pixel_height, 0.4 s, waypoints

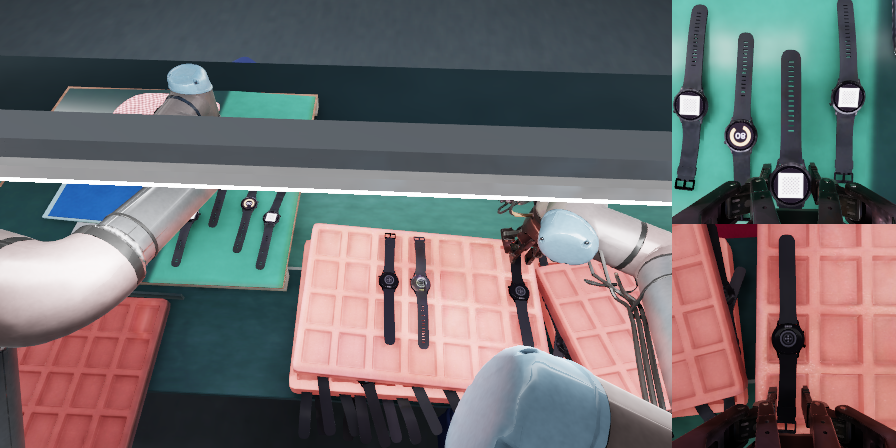R 395 755 404, 0 100 0, -99 1 10, 29. L -284 800 647, 0 100 0, -100 0 10, 43. Camera 899, 0 84 54, 100 0 0

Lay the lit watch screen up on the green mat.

R516263117500503500471 L228189067500500500514
